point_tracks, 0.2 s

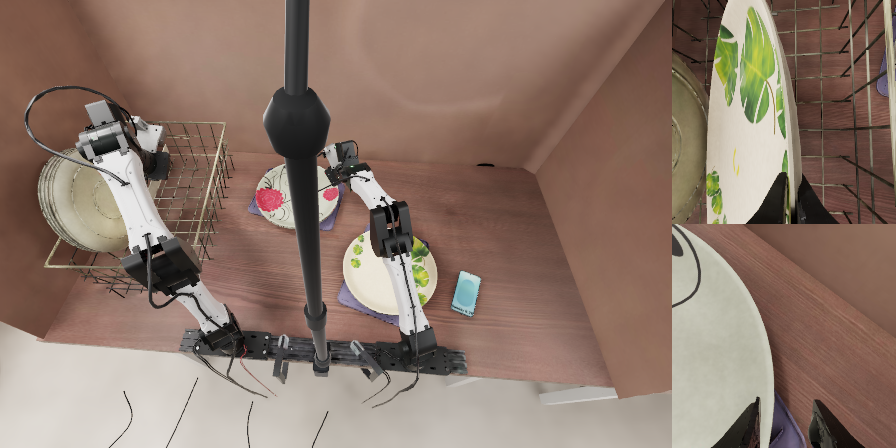R -6 -196 1174, -28 -19 94, 84 -52 14, 21. L -453 -136 815, -14 4 99, 99 9 14, 4. Camera 964, 2 -54 -84
0: (344.1, 172.4, 1.061)
1: (329.6, 173.8, 1.171)
2: (338.9, 168.3, 1.177)
10: (137.4, 160.1, 0.697)
11: (164.6, 171.7, 0.817)
12: (154.9, 170.7, 0.814)

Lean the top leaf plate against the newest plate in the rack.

0: (341.4, 174.8, 1.074)
1: (327.7, 176.0, 1.185)
2: (336.7, 170.7, 1.190)
10: (136.6, 161.7, 0.709)
11: (165.0, 174.4, 0.829)
12: (157.0, 173.8, 0.828)
